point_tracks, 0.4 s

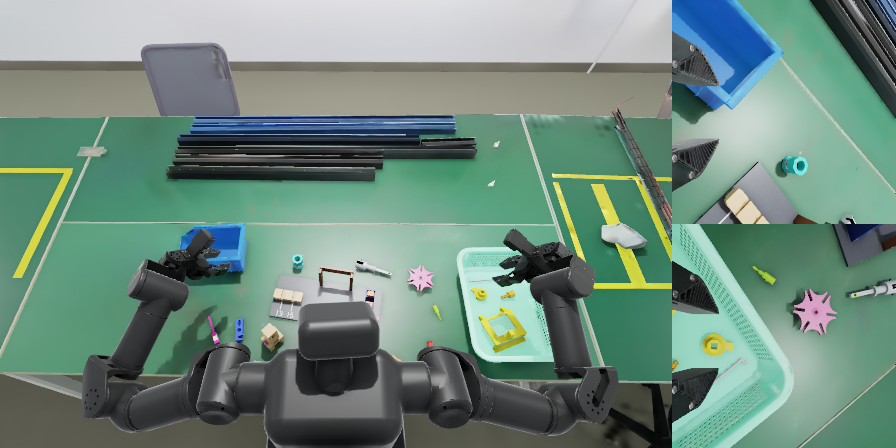R 515 149 1260, -28 27 92, 57 -73 39, 51. L -367 116 1297, 35 -1 93, 70 67 -26, 50. Camera 1384, -1 -54 -84
0: (528.5, 265.1, 1.149)
1: (496.0, 280.6, 1.246)
2: (505.3, 263.0, 1.274)
10: (196.7, 264.0, 1.184)
11: (228.9, 267.8, 1.288)
12: (215.3, 252.6, 1.306)

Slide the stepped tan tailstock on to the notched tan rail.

0: (536.5, 273.1, 1.124)
1: (507.2, 293.7, 1.216)
2: (513.3, 274.5, 1.247)
10: (181.4, 267.0, 1.161)
11: (212.6, 277.4, 1.263)
12: (201.7, 260.3, 1.285)
